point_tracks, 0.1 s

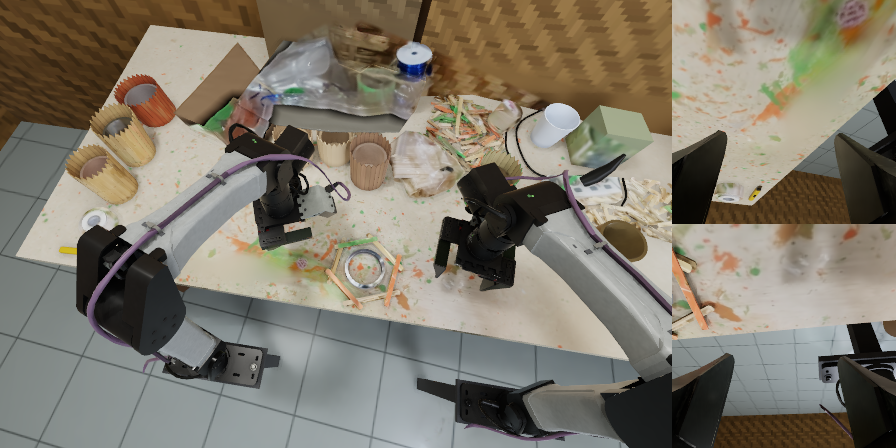R 250 106 640, 0 40 92, 95 28 -13, 86. L -144 8 694, 0 40 92, 22 89 -39, 87. Camera 747, 0 -39 -92
0: (486.1, 259.2, 0.530)
1: (434.4, 269.0, 0.647)
2: (487.3, 285.1, 0.633)
10: (257.2, 202.2, 0.584)
11: (273.6, 250.2, 0.673)
12: (266.6, 206.1, 0.715)

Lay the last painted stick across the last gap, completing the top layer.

0: (486.2, 259.3, 0.530)
1: (434.3, 269.0, 0.647)
2: (487.4, 285.1, 0.633)
10: (247.7, 204.2, 0.572)
11: (265.0, 253.3, 0.661)
12: (259.5, 208.0, 0.703)
